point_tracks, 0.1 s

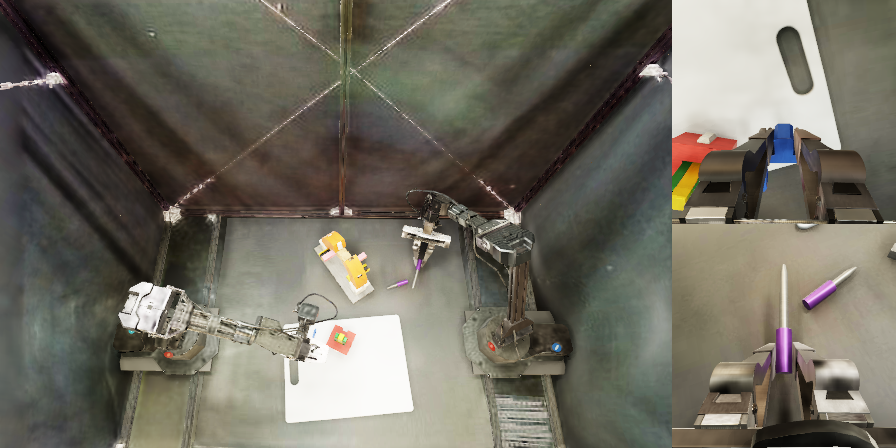R 271 128 1288, -15 93 34, -94 -24 24, 13. L -97 359 1119, 1 32 95, -97 -22 8, 16. Camera 1247, 0 -44 -90
0: (428.0, 229.2, 1.247)
1: (424.4, 264.6, 1.284)
2: (414.4, 262.0, 1.292)
10: (297.4, 350.4, 1.005)
11: (295.6, 349.5, 1.120)
12: (307.8, 352.7, 1.117)

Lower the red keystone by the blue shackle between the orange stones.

0: (428.1, 232.2, 1.236)
1: (420.6, 268.0, 1.267)
2: (414.6, 265.8, 1.274)
10: (305.1, 340.6, 0.982)
11: (303.9, 346.8, 1.091)
12: (310.9, 348.7, 1.089)
